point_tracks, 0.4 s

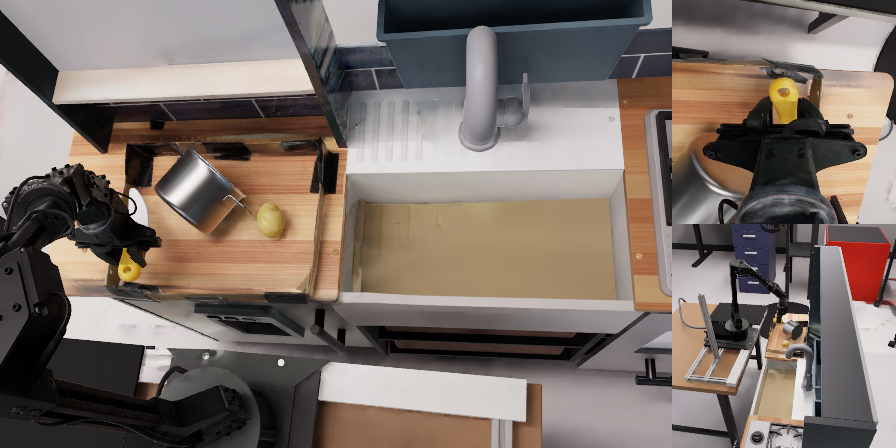R -243 35 740, 8 44 89, -100 2 8, 24. Camera 700, -20 -33 -92
0: (85.0, 205.7, 0.633)
1: (147.8, 253.5, 0.738)
2: (111.5, 254.2, 0.742)

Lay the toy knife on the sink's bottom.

0: (77.2, 199.3, 0.622)
1: (131.7, 245.7, 0.730)
2: (114.9, 246.2, 0.731)
